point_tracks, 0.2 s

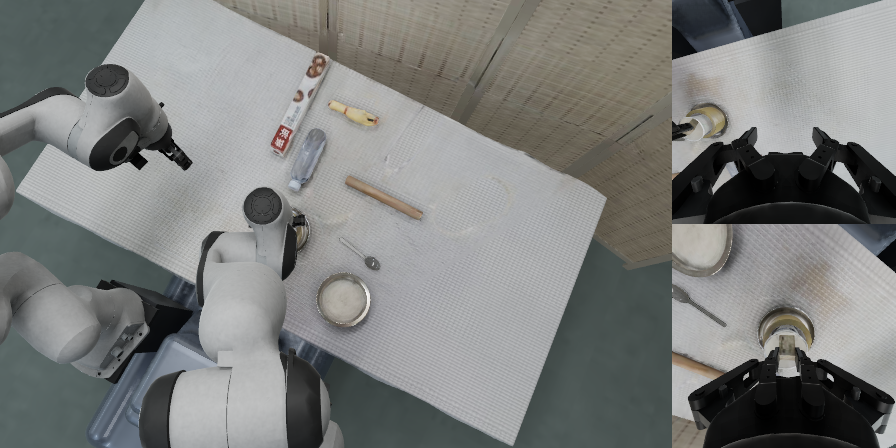R -139 1 1194, -2 10 99, -100 4 -3, 23. L -381 -162 1127, 0 24 97, -77 -62 15, 85. Camera 1271, 0 -23 -97
0: (274.7, 219.1, 1.074)
1: (288.5, 224.2, 1.194)
2: (270.9, 225.0, 1.193)
10: (153.0, 132.3, 1.011)
11: (155.8, 140.6, 1.135)
12: (188.2, 167.8, 1.119)

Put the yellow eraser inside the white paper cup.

0: (275.6, 220.9, 1.082)
1: (285.3, 225.6, 1.202)
2: (277.2, 226.0, 1.201)
10: (153.0, 132.4, 1.011)
11: (155.8, 140.7, 1.135)
12: (188.2, 167.9, 1.119)
